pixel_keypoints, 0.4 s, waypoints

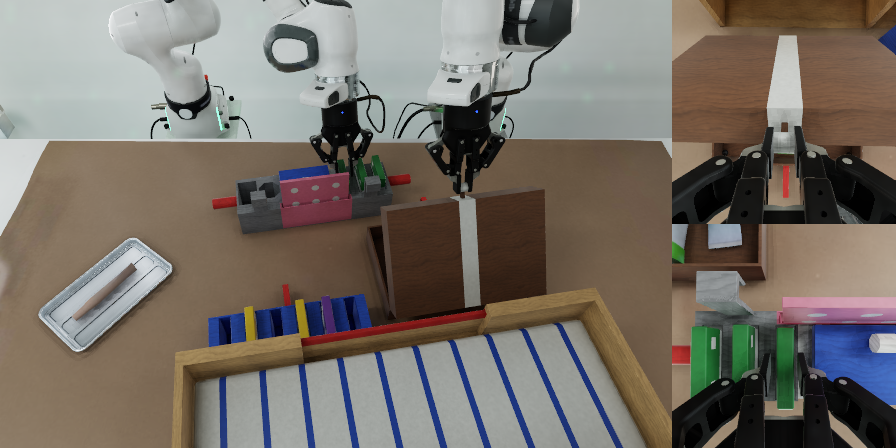R 17 -117 1040, 7 85 51, -98 15 -10, 29. L 224 -70 830, 9 84 53, -98 17 -9, 19. Camera 860, 0 -60 -80

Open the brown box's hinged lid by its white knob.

R486314458504393461477399459 L649380398634484410646481408
